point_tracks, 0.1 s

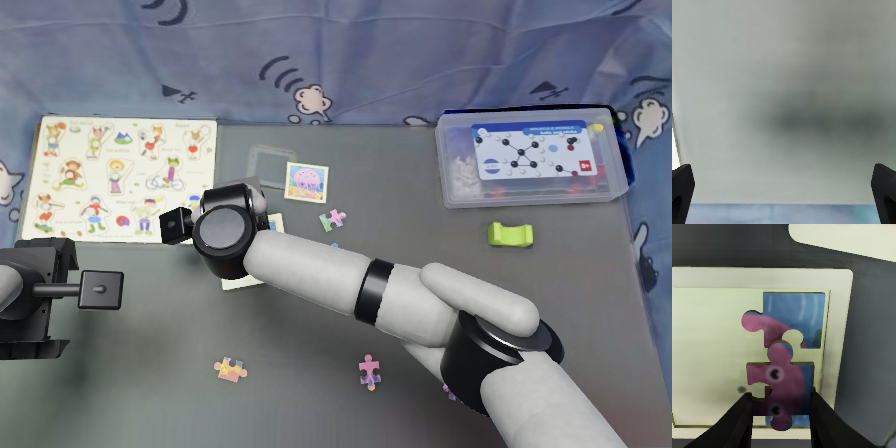R -132 12 733, -2 29 96, -21 -94 28, 27. L -343 101 598, -1 28 96, 3 96 -28, 89. Camera 743, 1 -29 -96
0: (236.7, 206.6, 0.618)
1: (253.4, 246.1, 0.726)
2: (248.5, 217.3, 0.739)
10: (1.3, 289.2, 0.483)
11: (58.8, 348.3, 0.583)
12: (70.0, 261.2, 0.614)

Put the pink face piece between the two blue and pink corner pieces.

0: (237.1, 204.0, 0.617)
1: (253.5, 241.6, 0.727)
2: (249.3, 215.9, 0.738)
10: (1.1, 289.1, 0.483)
11: (58.8, 348.2, 0.583)
12: (70.0, 261.2, 0.614)
